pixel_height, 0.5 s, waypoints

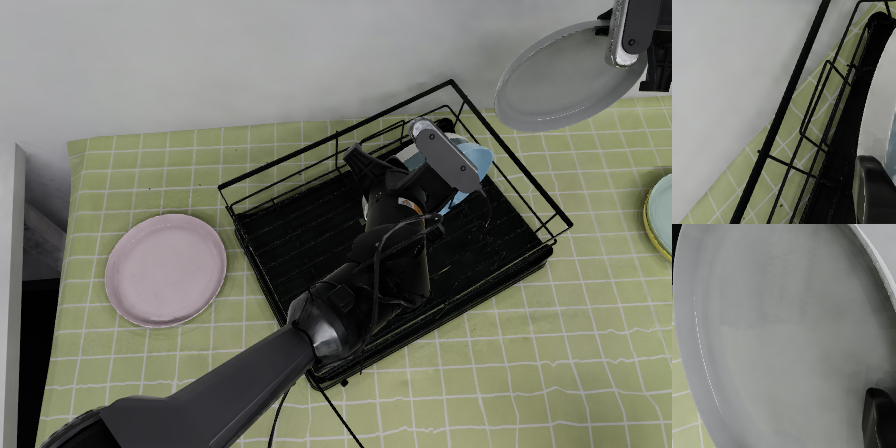R 307 408 438, -28 74 61, 4 -63 78, 9. L 75 525 319, 11 59 80, 71 52 -48, 15. Camera 732, 0 91 42, 100 0 0

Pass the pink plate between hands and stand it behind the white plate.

R611024324500500500491 L348156231499484502499
